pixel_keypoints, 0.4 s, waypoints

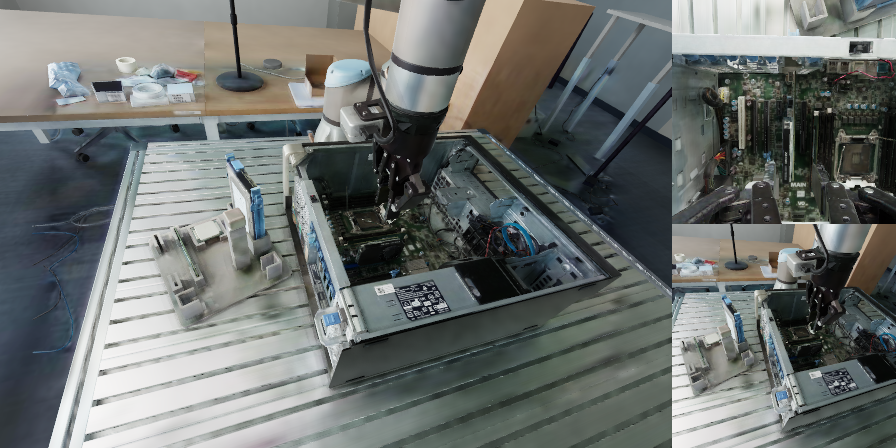R 83 -31 474, -7 66 75, -29 -73 62, 33. Camera 504, 13 -68 -72

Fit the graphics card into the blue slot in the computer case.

R574354466560474474548444470
